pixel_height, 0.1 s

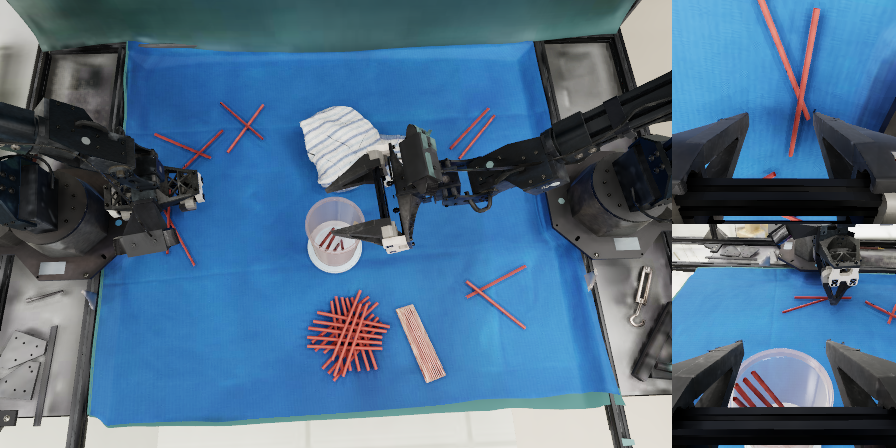R 6 618 227, -96 25 -13, -13 1 99, 60. L -287 762 280, -1 100 -1, -98 -1 -19, 48. Camera 795, 1 95 32, 100 -1 0

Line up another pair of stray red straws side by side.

R336210177500500500507 L172204031500504500499
